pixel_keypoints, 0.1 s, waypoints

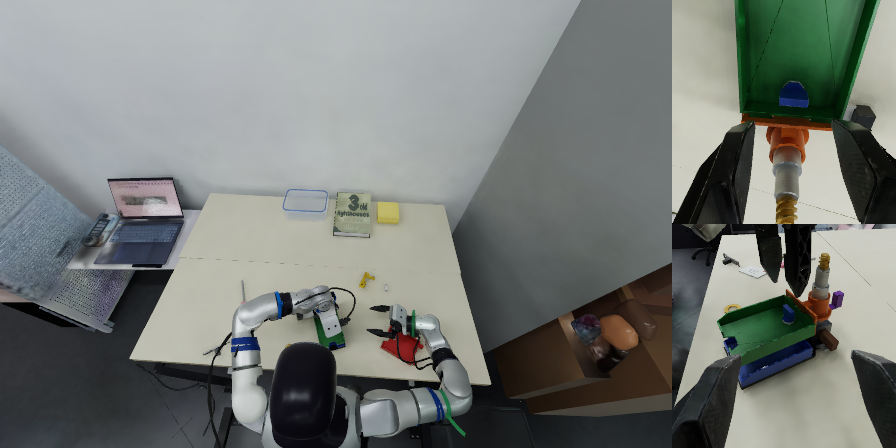R 112 301 875, -94 1 35, 21 -78 59, 60. L -33 295 915, 3 54 84, -94 31 -16, 41. Camera 1021, -2 -62 -79

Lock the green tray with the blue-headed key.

R574649501534659503537626497 L488613512480639506500627510
